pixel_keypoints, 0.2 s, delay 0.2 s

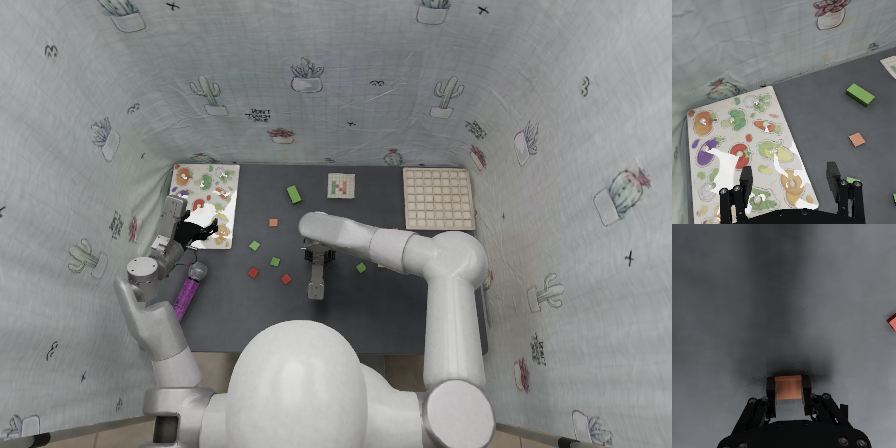R -47 110 1247, -2 36 93, -100 -2 -1, 23. L -359 -12 1097, 20 -53 83, 96 29 -5, 71. Camera 1223, 1 -36 -93

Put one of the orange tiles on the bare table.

R484537504490555504479555504
